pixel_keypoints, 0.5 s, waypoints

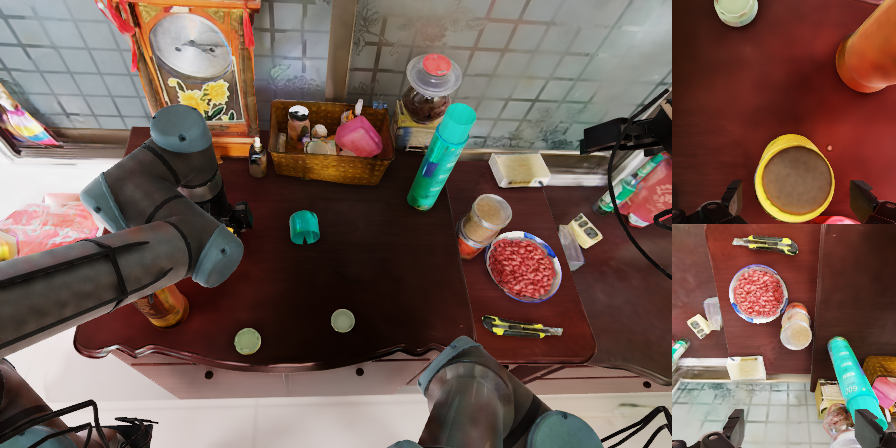R 388 -106 601, -6 3 100, -100 0 -6, 88. L -238 22 859, -8 50 86, -100 -1 -8, 88. Camera 959, 8 -51 -86

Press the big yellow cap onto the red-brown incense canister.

L375486555359530548411531548
